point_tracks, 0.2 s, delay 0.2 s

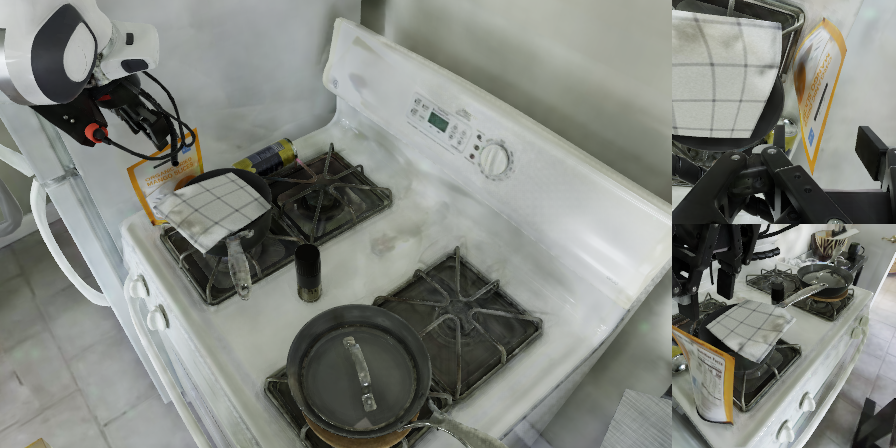R -309 -146 861, 9 43 90, -79 -52 33, 56. Camera 791, 0 -67 -74
0: (114.6, 87.2, 0.753)
1: (164.7, 146.1, 0.848)
2: (133.8, 125.0, 0.873)

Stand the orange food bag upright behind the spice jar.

0: (109.1, 83.1, 0.766)
1: (159.3, 142.3, 0.860)
2: (131.7, 120.0, 0.887)
